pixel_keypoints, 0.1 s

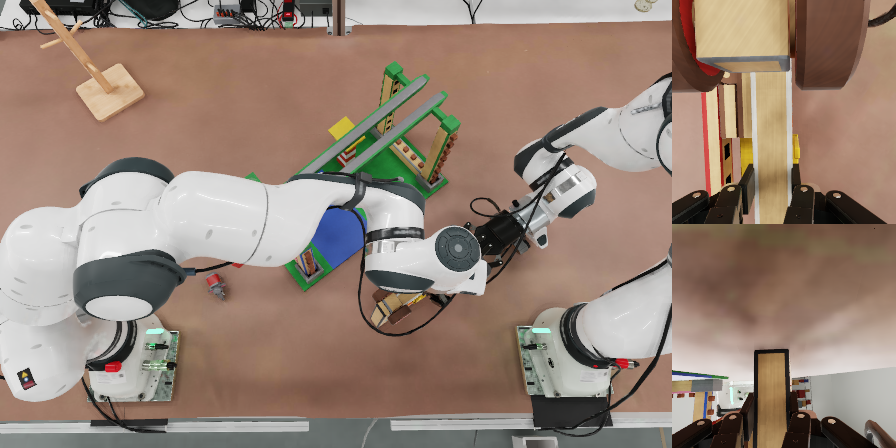R 304 99 1011, -77 61 19, 54 78 -32, 32. L 200 142 930, 6 32 95, 55 78 -30, 31. Camera 1036, -1 -35 -94

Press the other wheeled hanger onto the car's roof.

R662513501619552496624562506 L592577500586597505582587495
